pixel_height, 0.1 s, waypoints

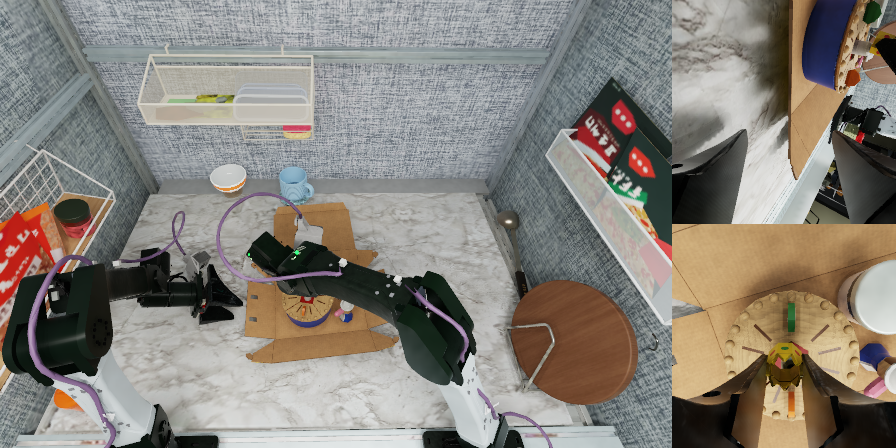R -64 708 413, 9 78 62, 99 1 -15, 27. L -244 750 370, 83 49 27, 49 -87 7, 69. Camera 806, 1 76 65, 100 -1 0

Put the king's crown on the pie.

R307291076480499503473 L233307056500500500499
